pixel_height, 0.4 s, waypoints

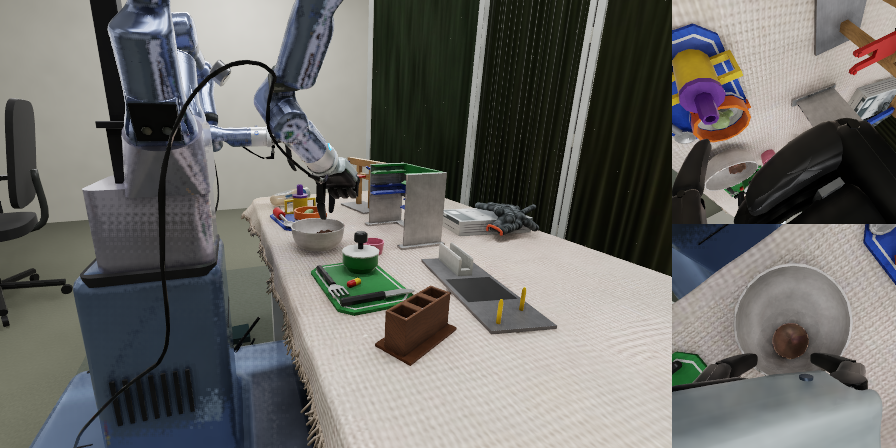R -19 201 783, -18 98 7, 29 -1 96, 48, tips -11 64 133, -10 132 139, -16 85 83, -34 84 78, -53 89 76. L -77 117 1122, 54 74 -41, 84 -45 30, 104, tips 19 35 127, 20 156 135, 23 85 77, 39 86 69, 57 92 62. Camera 286, 0 28 96, 100 0 0

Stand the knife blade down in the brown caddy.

R334214103497480485499t500500500i500500500
